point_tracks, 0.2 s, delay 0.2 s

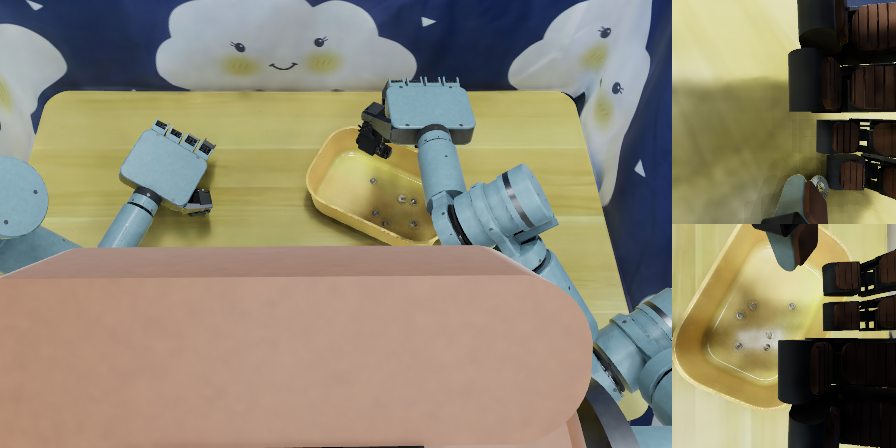R 78 -120 839, -17 60 78, -39 69 -61, 20, tips -72 -79 103, -72 -106 109, -50 -118 108, -14 -81 62, 5 -92 53. L -254 -82 974, -31 27 91, 2 -96 30, 8, tips -68 84 98, -69 107 104, -42 104 95, -12 82 61, 8 92 53. Camera 846, 1 -44 -90
0: (409.9, 79.4, 0.745)
1: (392.5, 135.9, 0.851)
2: (383.7, 151.7, 0.827)
3: (-0.072, -0.079, 0.103)
4: (-0.072, -0.106, 0.109)
5: (-0.050, -0.118, 0.108)
6: (-0.014, -0.081, 0.062)
7: (0.005, -0.092, 0.053)
10: (195.5, 149.9, 0.865)
11: (190.5, 169.5, 0.978)
12: (188.9, 184.7, 0.970)
13: (-0.068, 0.084, 0.098)
14: (-0.069, 0.107, 0.104)
15: (-0.042, 0.104, 0.095)
16: (-0.012, 0.082, 0.061)
17: (0.008, 0.092, 0.053)

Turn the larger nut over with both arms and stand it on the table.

0: (409.9, 79.4, 0.745)
1: (392.7, 135.5, 0.852)
2: (383.4, 152.3, 0.826)
3: (-0.072, -0.079, 0.102)
4: (-0.072, -0.106, 0.108)
5: (-0.050, -0.118, 0.107)
10: (193.5, 147.8, 0.856)
11: (188.8, 168.3, 0.969)
12: (187.2, 182.5, 0.961)
13: (-0.069, 0.083, 0.098)
